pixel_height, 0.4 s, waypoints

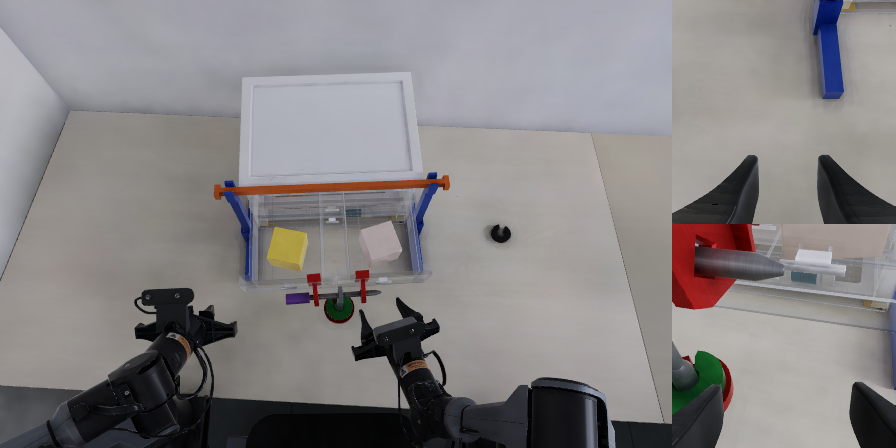R 88 828 192, -29 44 85, 95 3 31, 69. L -247 780 178, 0 80 60, 100 -2 2, 31. Camera 937, 0 91 41, 100 0 0

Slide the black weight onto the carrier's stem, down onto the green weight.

R447282070496536495501 L200313157500500500502
